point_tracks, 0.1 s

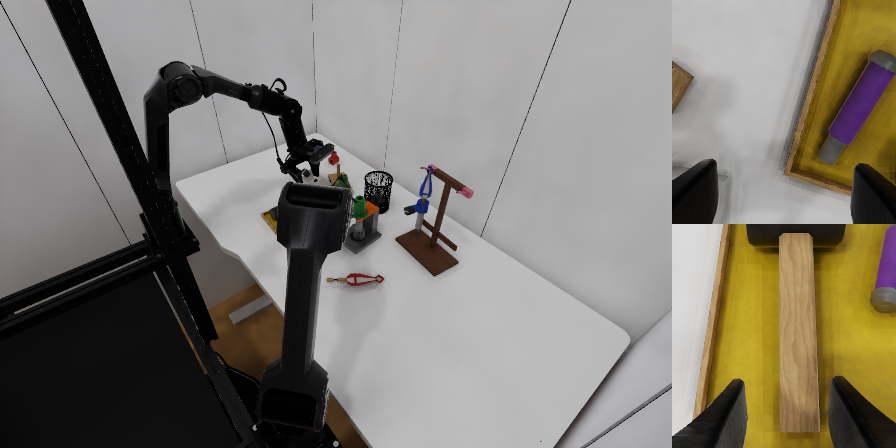R -84 8 945, -41 19 89, 79 -42 45, 36. L -82 -134 1047, 20 74 64, -67 58 -46, 56. Camera 696, 0 -75 -67
0: (321.0, 217.5, 0.837)
1: (295.4, 231.5, 0.932)
2: (312.9, 222.6, 0.957)
10: (297.2, 142.2, 0.970)
11: (299.1, 185.3, 1.029)
12: (317.2, 171.8, 1.064)

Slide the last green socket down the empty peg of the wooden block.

0: (312.3, 220.6, 0.824)
1: (285.9, 236.7, 0.914)
2: (303.6, 227.2, 0.942)
10: (300.6, 143.2, 0.948)
11: (307.5, 187.5, 1.002)
12: (323.9, 172.0, 1.039)
